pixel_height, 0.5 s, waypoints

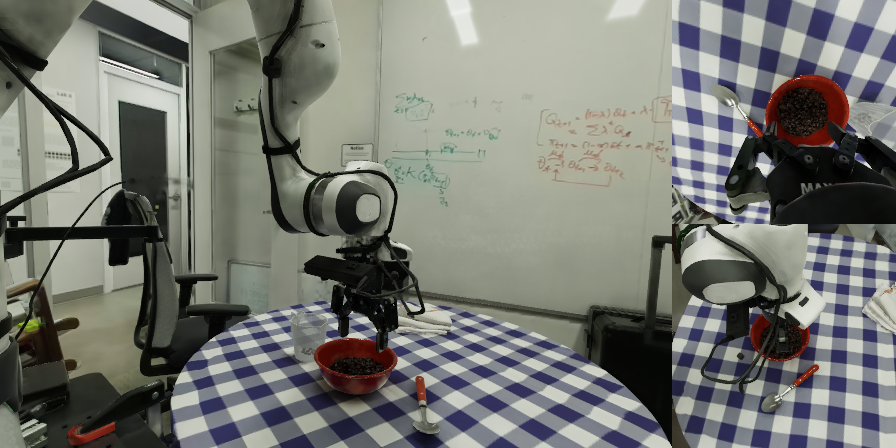R 56 291 652, 0 100 0, -72 0 69, 88. Camera 374, 0 9 100, 100 -2 0

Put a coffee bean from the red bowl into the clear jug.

R354353064500500498457
